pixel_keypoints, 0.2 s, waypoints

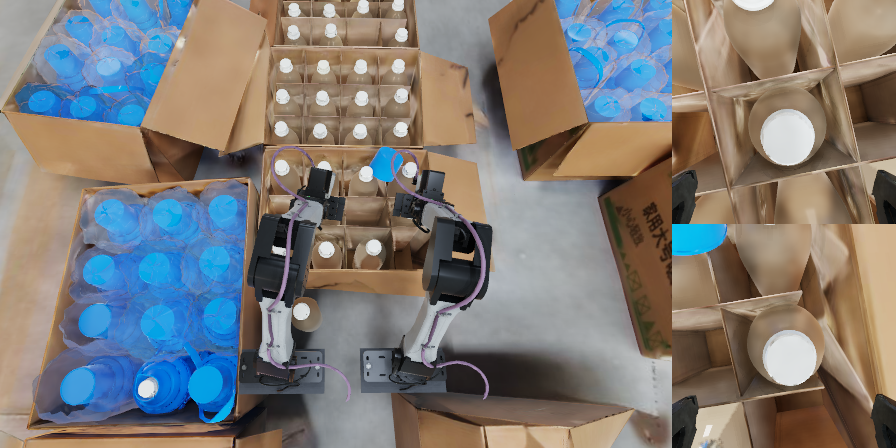R 241 -53 1028, 6 -10 99, 99 15 -5, 89. L -42 -61 1030, 7 -11 99, 98 19 -5, 89. Camera 1388, 1 -33 -94

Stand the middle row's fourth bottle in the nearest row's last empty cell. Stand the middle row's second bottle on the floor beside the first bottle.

R586478504560469504598478504 L481474504505476504468465504
